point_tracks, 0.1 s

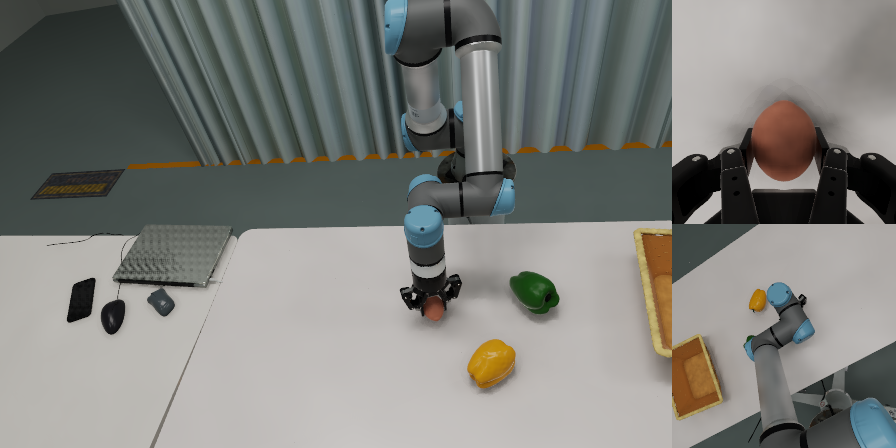R 234 203 1180, 20 68 70, 97 -25 -4, 52. Camera 1039, -20 -69 -70
0: (429.5, 278.0, 1.096)
1: (418.4, 311.8, 1.181)
2: (447.6, 304.5, 1.179)

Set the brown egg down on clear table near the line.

0: (415.6, 265.7, 1.103)
1: (413.6, 297.8, 1.189)
2: (426.7, 295.3, 1.186)
